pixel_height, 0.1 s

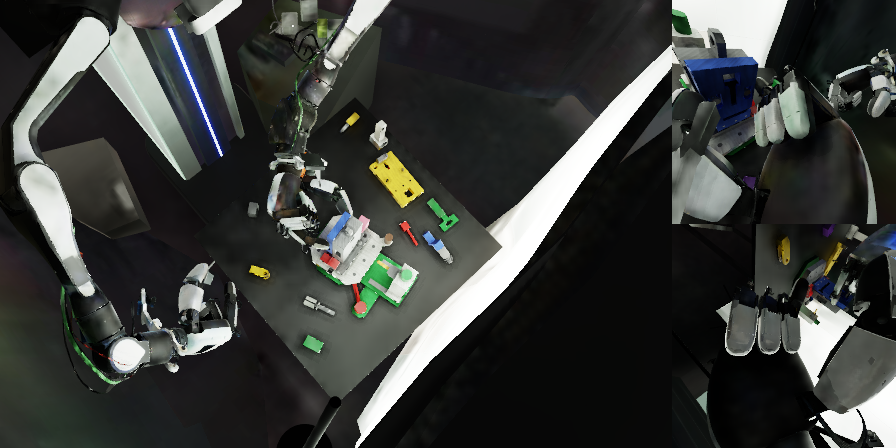R -226 1117 203, 51 0 86, -56 -76 33, 55, tips 35 114 71, 39 35 78, 22 74 5, 36 74 -9, 47 74 -25. L -1 1102 304, 73 47 -50, -57 -1 -82, 58, tips 43 -114 77, 41 -29 81, 28 -73 16, 41 -70 3, 56 -67 -11. Camera 1244, 0 96 27, 100 0 0

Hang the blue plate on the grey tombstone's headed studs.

R216281127500500500505i500500500 L336227128504499503456t500500500i500500500
